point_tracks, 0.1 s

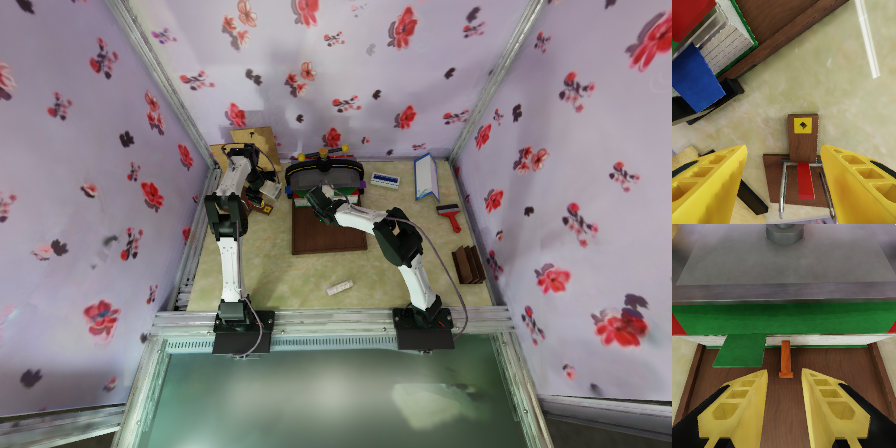R -39 -74 1066, -5 -24 97, 100 -8 4, 32. L -288 -115 1089, 16 46 87, -42 83 -36, 71. Camera 963, 0 -50 -86
0: (327.0, 211.6, 0.949)
1: (320.0, 206.4, 1.065)
2: (332.8, 205.4, 1.067)
10: (254.2, 178.5, 0.985)
11: (260.9, 205.1, 1.073)
12: (272.3, 187.7, 1.106)

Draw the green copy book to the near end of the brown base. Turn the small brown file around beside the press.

10: (252.1, 181.5, 0.984)
11: (259.3, 209.8, 1.063)
12: (270.3, 192.5, 1.104)
